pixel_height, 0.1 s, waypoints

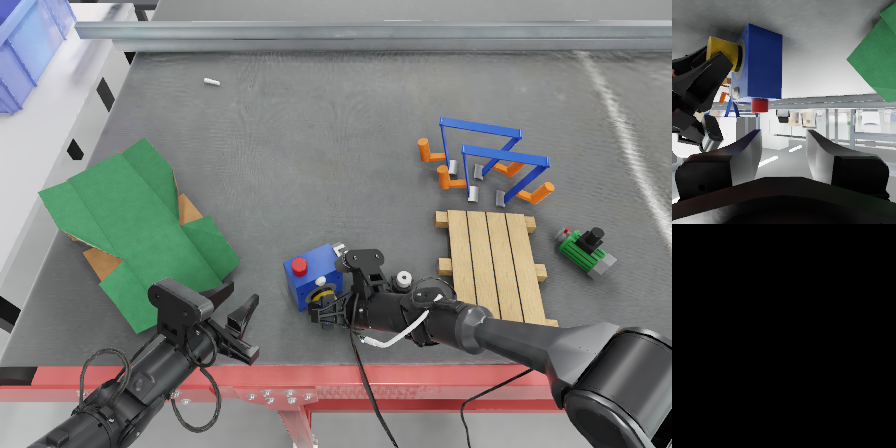R -14 708 315, -61 70 38, -79 -50 -35, 42. L -149 599 283, 47 32 82, -87 1 50, 40. Camera 746, 0 82 57, 100 1 0

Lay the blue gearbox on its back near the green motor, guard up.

R330307038500499500458 L243303128495501504502
